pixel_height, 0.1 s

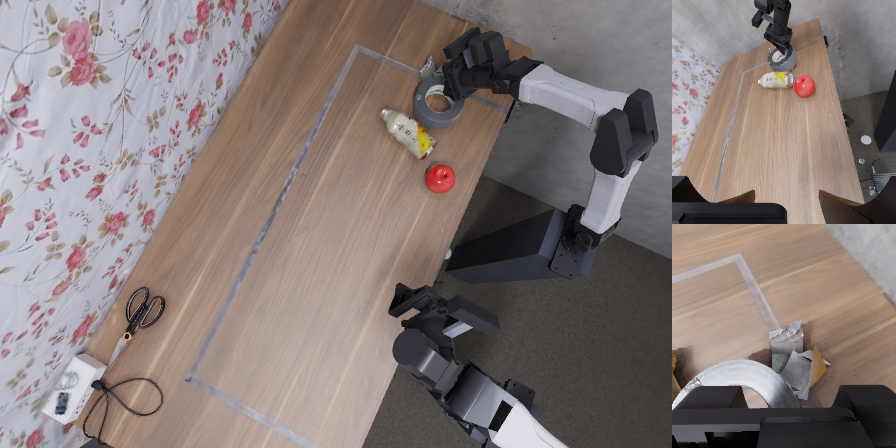R 319 940 554, -38 78 50, 79 -1 62, 29. L 155 758 -7, 7 59 81, 82 42 -38, 72. Camera 987, 0 98 18, 100 0 0

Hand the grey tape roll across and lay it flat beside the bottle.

R451094029498507499488 L413296230500500500501
